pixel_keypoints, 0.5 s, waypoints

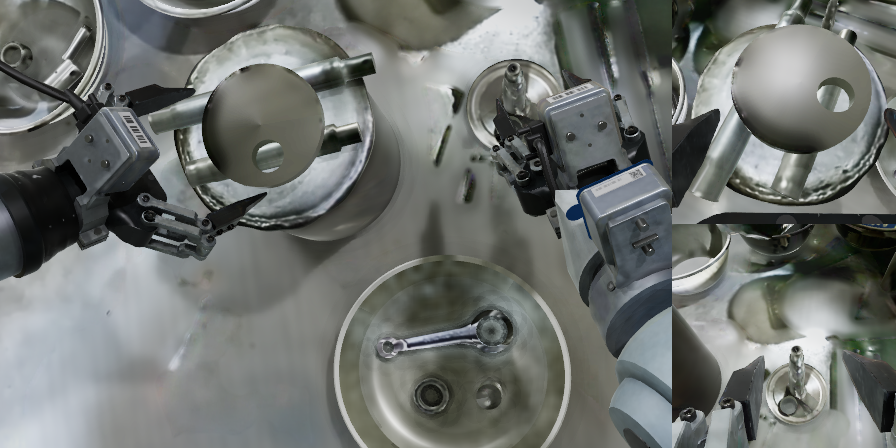R 155 -102 668, -14 -64 75, 91 -38 -16, 54. L -83 -63 663, 71 -35 61, 57 80 -19, 101. Camera 880, -21 -9 -97

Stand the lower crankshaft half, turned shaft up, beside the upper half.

R752446500650336501746277500 L311418532481440529395258529
